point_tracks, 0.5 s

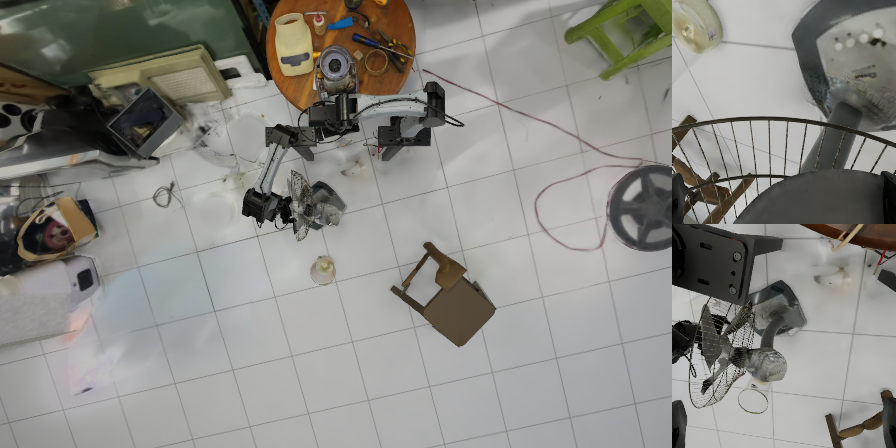R -7 -325 1108, -14 -4 99, 95 -27 12, 98. L -222 -56 1694, 43 31 85, -10 -92 38, 98. Camera 1320, -4 8 -100
0: (339.0, 121.6, 0.989)
1: (317.7, 135.1, 1.101)
2: (350.0, 127.1, 1.115)
10: (281.6, 205.5, 1.593)
11: (294.0, 203.7, 1.717)
12: (295.0, 223.7, 1.672)

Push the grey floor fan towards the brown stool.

0: (330.6, 166.0, 1.052)
1: (313.0, 171.9, 1.168)
2: (344.2, 165.3, 1.175)
10: (300.6, 208.1, 1.605)
11: (314.9, 202.2, 1.716)
12: (319.2, 222.0, 1.675)
